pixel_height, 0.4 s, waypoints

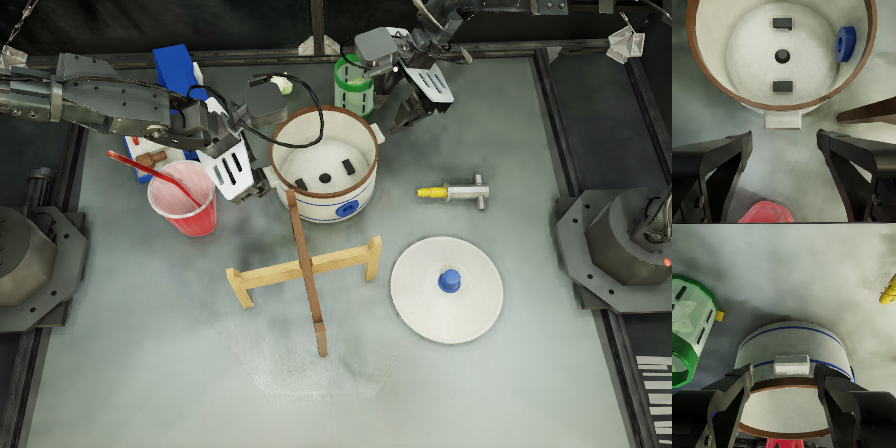R 77 674 525, -43 88 -19, 40 0 -92, 49. L -120 677 420, 42 88 20, 43 0 -90, 50. Camera 778, 0 90 44, 100 0 0

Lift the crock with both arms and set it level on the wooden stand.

R378133076500498499501 L269178076500499500501
